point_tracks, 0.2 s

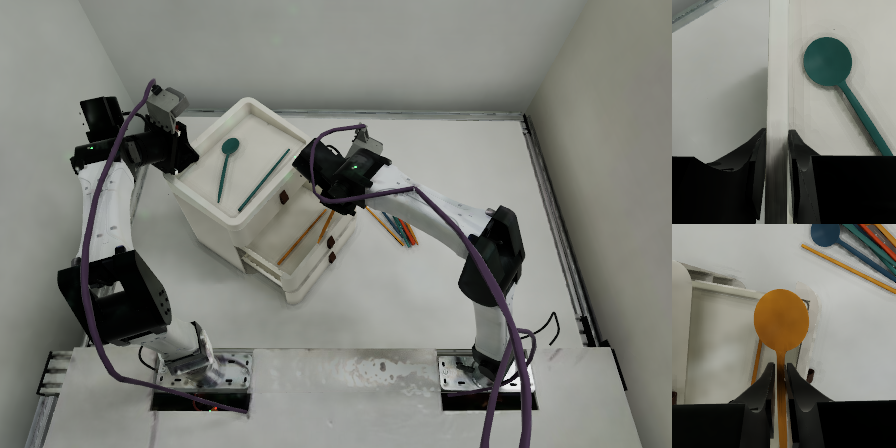R 7 -53 917, 7 -15 99, 90 45 0, 6. L -307 -151 886, 48 -35 81, 83 48 -28, 16. Camera 964, 2 -50 -87
0: (334.8, 205.6, 0.798)
1: (333.7, 197.1, 0.917)
2: (344.2, 202.3, 0.917)
10: (142.2, 165.8, 0.790)
11: (196.8, 155.9, 0.881)
12: (184.3, 148.5, 0.891)

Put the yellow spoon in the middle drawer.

0: (317.9, 209.8, 0.794)
1: (322.5, 198.0, 0.911)
2: (330.1, 203.2, 0.912)
10: (142.2, 165.8, 0.790)
11: (194.0, 154.3, 0.884)
12: (187.1, 150.1, 0.889)
